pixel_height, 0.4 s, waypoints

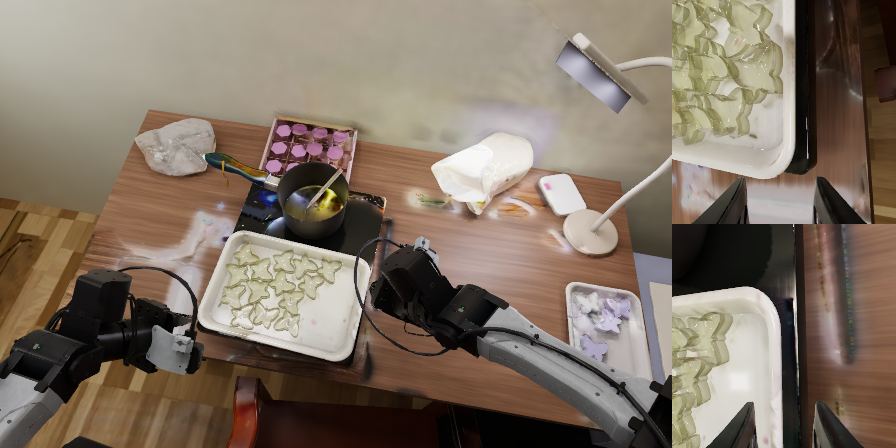R 103 778 303, -33 81 49, 85 48 -22, 31. L -238 766 227, 49 79 36, -20 51 -84, 33. Camera 913, 2 87 49, 100 -2 0

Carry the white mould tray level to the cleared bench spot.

R376285126504502500501 L194330128498500500499
